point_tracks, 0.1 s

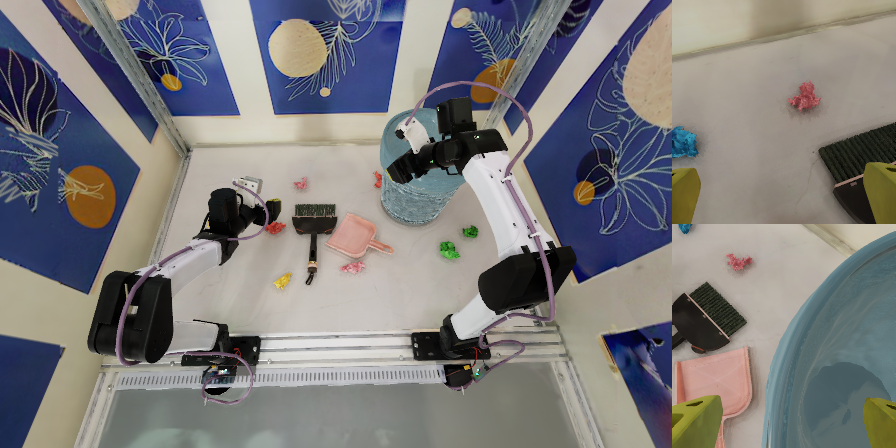R 167 -158 750, -46 -6 89, 71 -62 33, 70. L -217 -77 862, 29 -51 81, 95 25 -18, 84. Camera 846, -1 -51 -86
0: (436.3, 155.8, 0.644)
1: (389.4, 172.6, 0.735)
2: (411.6, 153.4, 0.765)
10: (240.6, 218.1, 0.765)
11: (278.9, 202.3, 0.853)
12: (247.4, 194.0, 0.871)

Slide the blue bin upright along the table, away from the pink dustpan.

0: (437.2, 159.8, 0.643)
1: (394.4, 170.2, 0.739)
2: (406.9, 159.1, 0.756)
10: (240.7, 218.2, 0.766)
11: (278.7, 202.2, 0.854)
12: (247.5, 193.9, 0.871)
